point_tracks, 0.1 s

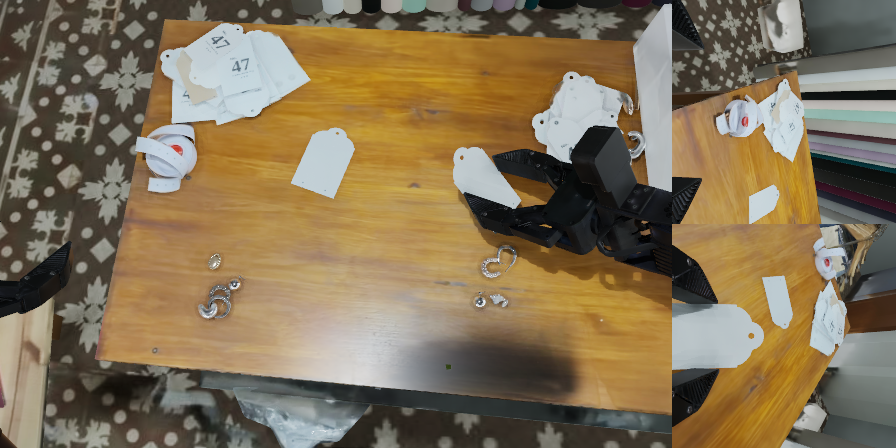R 188 -52 836, -62 -27 73, 62 -74 25, 59. L -342 1 775, 42 -54 73, 89 39 -22, 103. Camera 879, -7 -31 -95
0: (569.3, 206.7, 0.748)
1: (467.5, 205.3, 0.826)
2: (502.9, 160.0, 0.846)
10: (-42.4, 286.9, 0.688)
11: (85.9, 245.4, 0.762)
12: (2.2, 204.5, 0.789)

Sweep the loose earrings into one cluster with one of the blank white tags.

0: (592.5, 224.9, 0.750)
1: (487.1, 222.6, 0.819)
2: (511.0, 181.0, 0.837)
